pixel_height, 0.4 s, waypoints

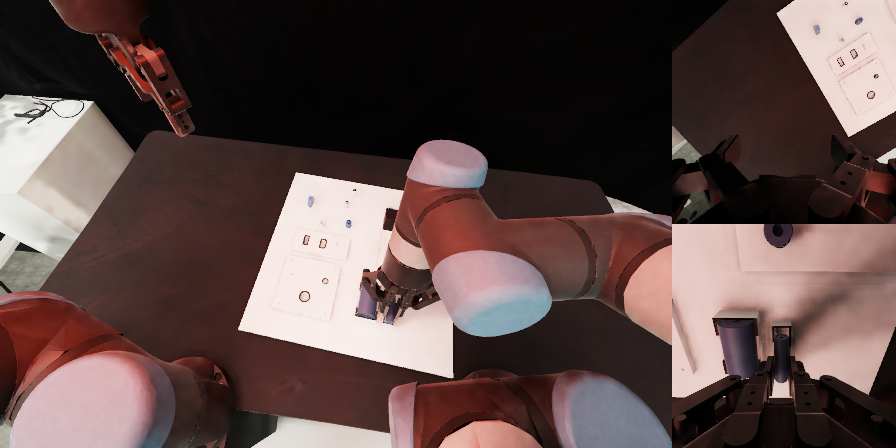R 109 499 133, -5 96 -27, 98 0 -20, 13. L -214 239 314, -1 100 2, 71 2 -70, 85. Camera 548, 2 85 52, 100 -2 0

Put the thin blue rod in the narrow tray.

R392307044496500501487
